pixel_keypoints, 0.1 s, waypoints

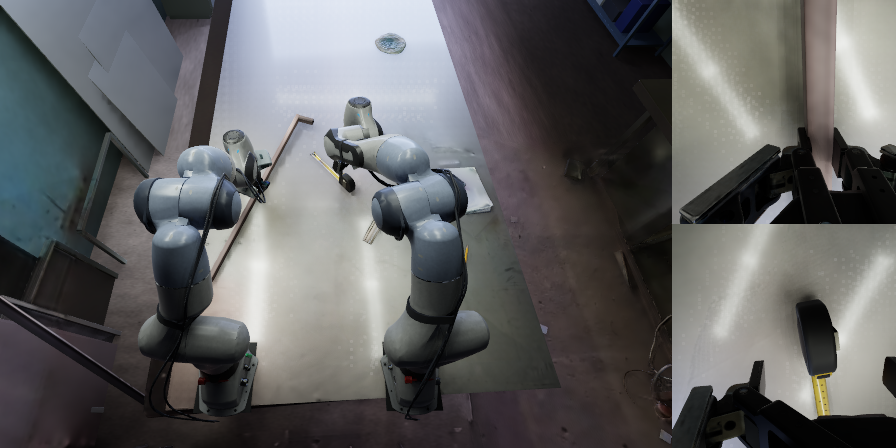R 55 -208 1398, -5 49 87, -85 43 -29, 88. L -313 -134 1431, 2 41 91, -92 -35 18, 20. Camera 1216, 2 -50 -87

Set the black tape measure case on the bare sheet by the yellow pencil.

R514388498522411499501430498 L416428516421450514426452517
